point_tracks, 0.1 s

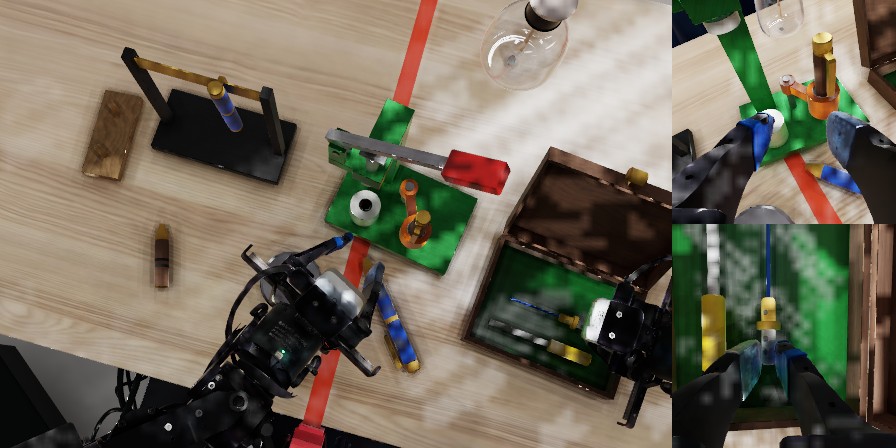R 279 114 794, -43 -9 90, 37 -93 9, 8. L 27 29 712, 60 -65 46, 72 69 3, 35. Camera 818, 0 -22 -98
0: (684.1, 355.5, 0.686)
1: (585.7, 340.3, 0.793)
2: (594.3, 316.2, 0.795)
10: (285.5, 341.5, 0.656)
11: (383.0, 272.2, 0.713)
12: (342.9, 233.9, 0.711)

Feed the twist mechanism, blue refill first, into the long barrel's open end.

0: (684.2, 355.5, 0.686)
1: (586.9, 336.8, 0.793)
2: (593.0, 319.7, 0.795)
10: (268.2, 332.4, 0.655)
11: (368.9, 273.6, 0.718)
12: (334.2, 229.5, 0.710)
